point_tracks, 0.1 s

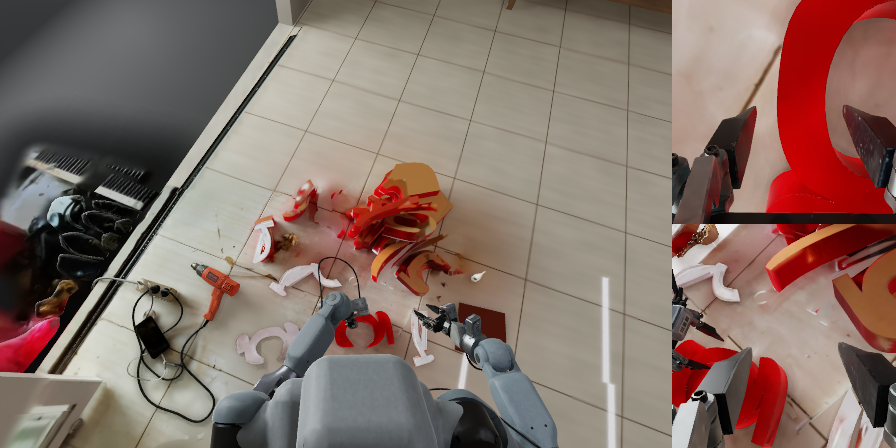R 310 306 1234, -49 -25 84, 86 -26 43, 58. L 75 382 1408, 24 37 90, 20 89 -42, 57. Camera 1482, 1 -43 -90
0: (447.6, 325.6, 1.134)
1: (413.8, 313.1, 1.217)
2: (430.3, 305.1, 1.251)
10: (348.2, 313.1, 1.300)
11: (356.4, 326.6, 1.392)
12: (352.3, 307.7, 1.424)

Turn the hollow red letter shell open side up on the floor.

0: (447.6, 325.6, 1.134)
1: (413.9, 313.1, 1.217)
2: (430.3, 305.1, 1.250)
10: (347.5, 313.9, 1.315)
11: (355.8, 327.3, 1.406)
12: (351.7, 308.5, 1.439)
